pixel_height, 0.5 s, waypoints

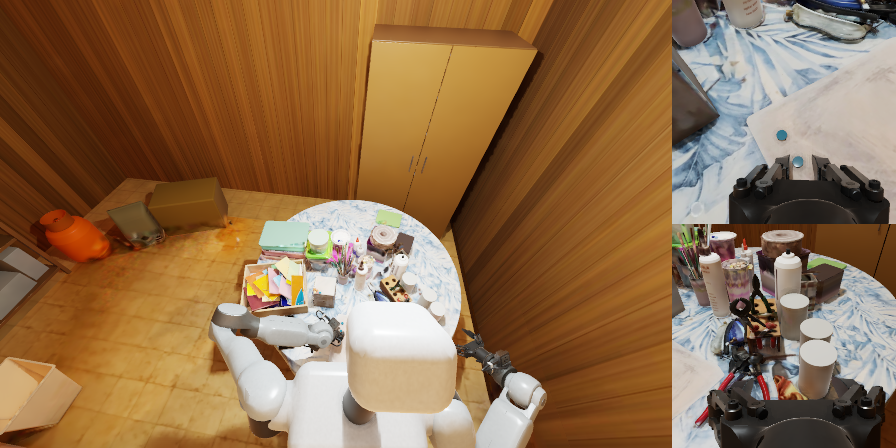R 519 1100 371, -29 59 75, 93 -2 38, 89. L 47 1283 445, 32 86 39, 74 4 -68, 27. Camera 1308, 1 74 67, 100 -2 0

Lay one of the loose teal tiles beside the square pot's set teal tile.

L342324030485561524501
